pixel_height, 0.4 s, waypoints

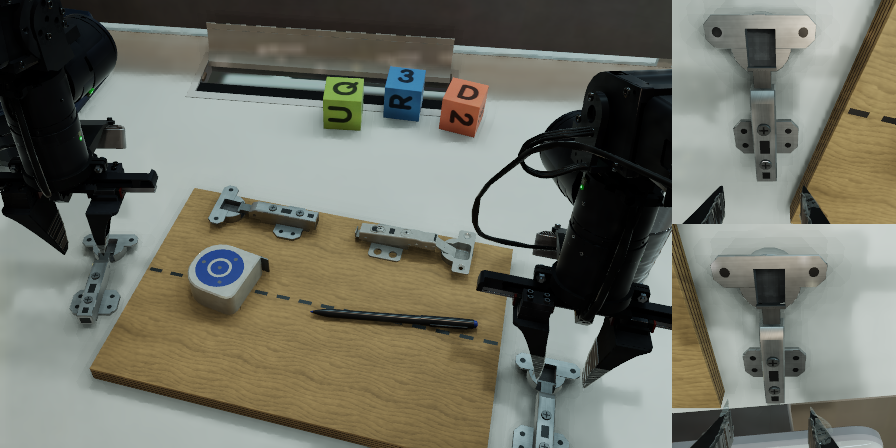R 196 533 329, -6 97 -23, 97 0 -26, 36. L -255 534 476, 0 99 -10, 100 0 -1, 35. Camera 613, 0 73 69, 100 0 0

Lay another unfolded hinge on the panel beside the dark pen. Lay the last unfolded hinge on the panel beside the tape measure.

R562375081497500501499 L079239083501499500501
